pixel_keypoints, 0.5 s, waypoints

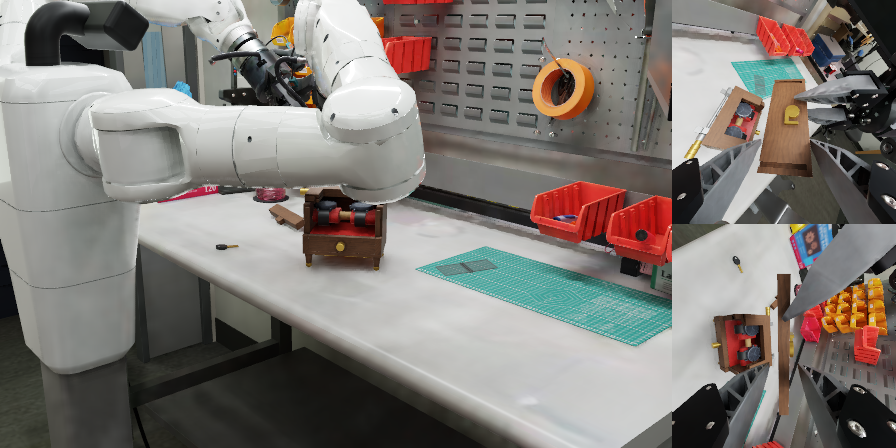R 15 -174 1293, 5 35 93, 12 -93 35, 35. L -59 -182 1323, 61 76 -22, 0 -28 -96, 59. Camera 471, 0 -96 -28

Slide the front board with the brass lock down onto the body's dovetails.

R505304501507364505509349496 L430282500468346515469359486
